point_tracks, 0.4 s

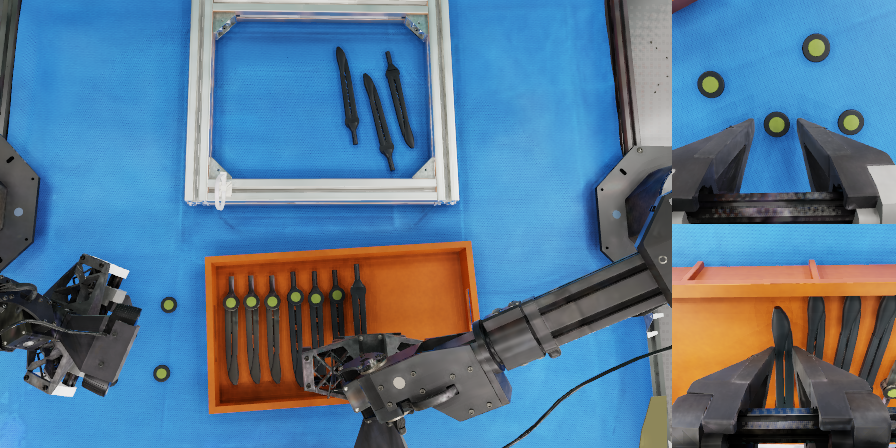R 34 160 735, -4 8 100, -100 6 -5, 12. L -265 134 737, 32 30 90, -36 92 -19, 30. Camera 787, 4 -19 -98
0: (373.8, 369.7, 0.615)
1: (376.4, 352.7, 0.735)
2: (350.5, 354.4, 0.734)
10: (49.3, 316.4, 0.630)
11: (113.2, 351.8, 0.733)
12: (130.4, 313.2, 0.742)

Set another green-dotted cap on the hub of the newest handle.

0: (374.4, 372.2, 0.626)
1: (373.8, 356.0, 0.746)
2: (354.1, 357.5, 0.745)
10: (53.7, 316.5, 0.641)
11: (115.9, 351.6, 0.744)
12: (133.1, 313.1, 0.753)
